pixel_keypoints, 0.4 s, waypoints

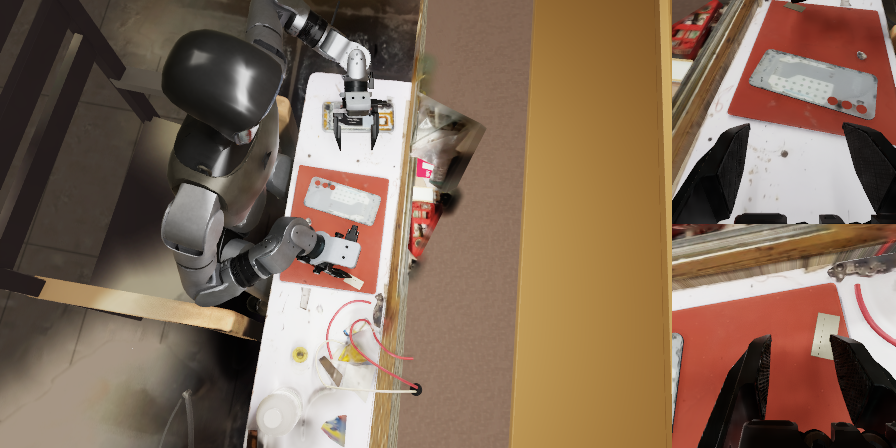R 31 83 998, 65 39 65, -31 92 -24, 38. L 41 -167 1037, 1 96 28, -100 2 -3, 62. Camera 1024, 0 -28 -96

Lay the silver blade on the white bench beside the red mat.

R476531510518560502506592503 L519295500499383500540383500
